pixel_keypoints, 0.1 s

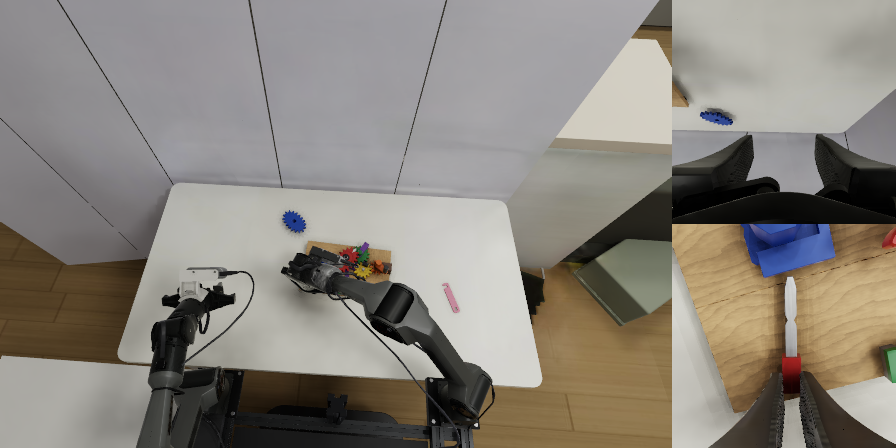R -69 178 1104, 6 33 94, 93 34 -17, 9. L -320 158 944, -4 -23 97, -100 1 -3, 54. Camera 1091, 1 -49 -87

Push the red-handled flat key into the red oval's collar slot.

R476569460477581463483584466 L357626500357594500390594500
